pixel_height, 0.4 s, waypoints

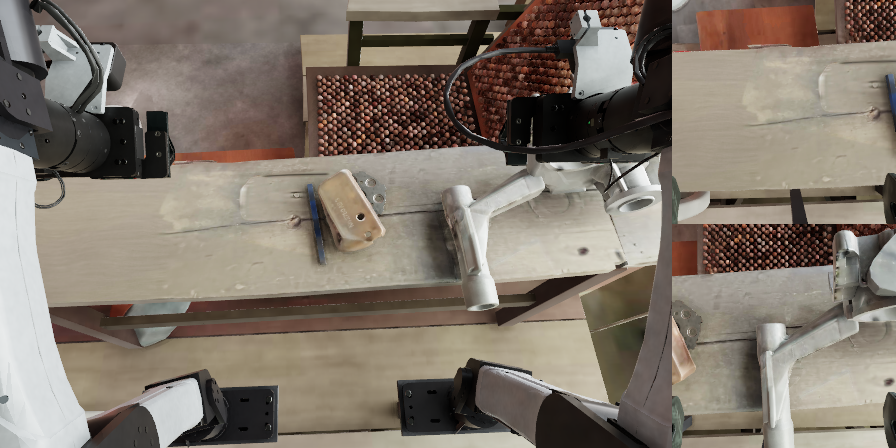R 253 406 296, -1 87 50, 100 -1 4, 98. L -237 415 275, -1 89 46, 100 0 3, 98. Camera 715, 1 91 41, 100 -2 0

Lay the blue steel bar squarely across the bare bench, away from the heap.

L157168271496498500441
